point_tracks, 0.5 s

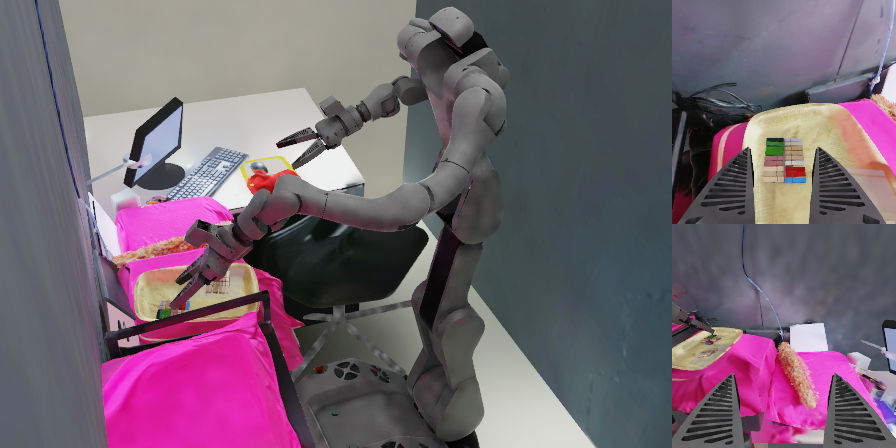R -142 -201 2187, -86 50 -9, -39 -53 75, 119. L -386 167 1839, -69 60 41, -1 -57 82, 82. Base. Camera 1276, 0 -83 -56
0: (323.0, 134.9, 2.199)
1: (295.6, 166.3, 2.135)
2: (279.4, 144.2, 2.240)
10: (208.7, 263.9, 1.790)
11: (181.5, 279.1, 1.881)
12: (174.7, 305.9, 1.797)
base: (0.000, 0.000, 0.000)

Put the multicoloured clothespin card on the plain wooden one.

0: (322.9, 134.9, 2.199)
1: (295.6, 166.3, 2.135)
2: (279.4, 144.3, 2.240)
10: (205.1, 276.8, 1.819)
11: (178.4, 292.1, 1.907)
12: (172.1, 317.2, 1.829)
